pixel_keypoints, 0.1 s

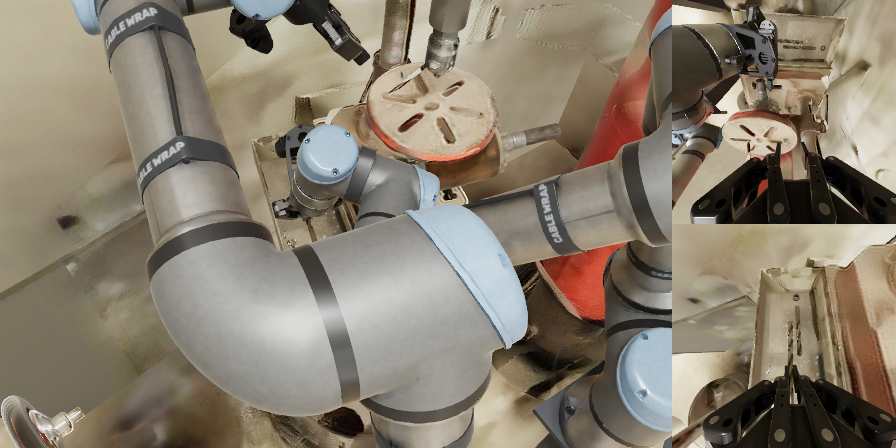R -52 -20 1062, -14 24 96, 95 -23 19, 9. L 29 -257 875, 55 33 77, -35 -75 57, 34. Camera 907, 0 -58 -81

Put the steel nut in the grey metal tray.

R480465534466494530477491529 L507177526546232520558263524
